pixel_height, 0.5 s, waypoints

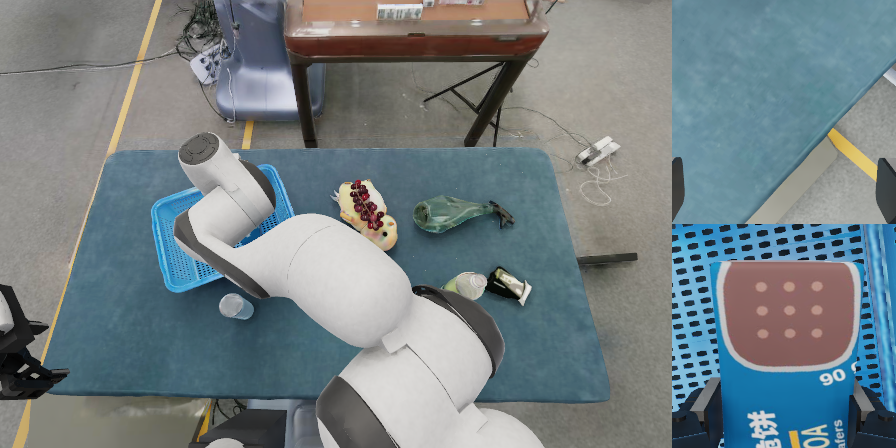R -252 767 308, -4 100 1, 98 4 19, 50. L -494 562 -5, 0 100 0, 64 0 -77, 85. Camera 872, -3 93 36, 100 3 0

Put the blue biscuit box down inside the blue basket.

R255224041504479499499 L051351309500500499500
